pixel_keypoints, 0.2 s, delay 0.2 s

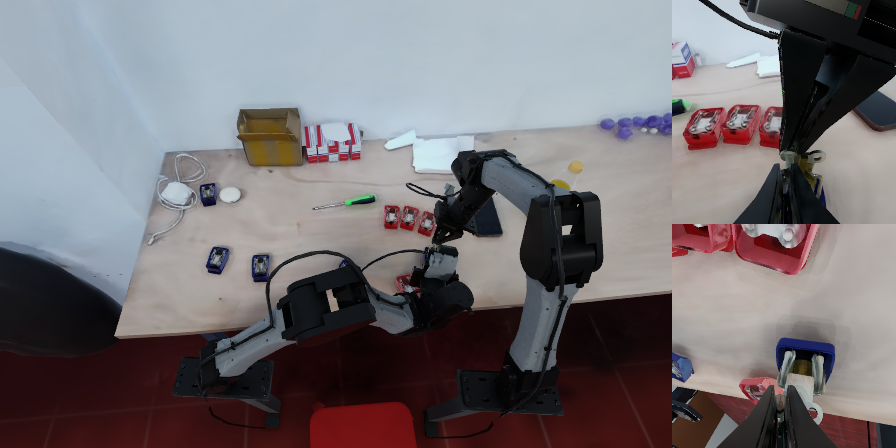R 256 39 887, -36 67 65, 92 37 14, 8. L 241 72 866, 20 -72 67, 98 18 -10, 7. Camera 849, -1 -53 -85

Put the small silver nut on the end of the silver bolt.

R630472499597519500604523499 L596605501600542497593544505
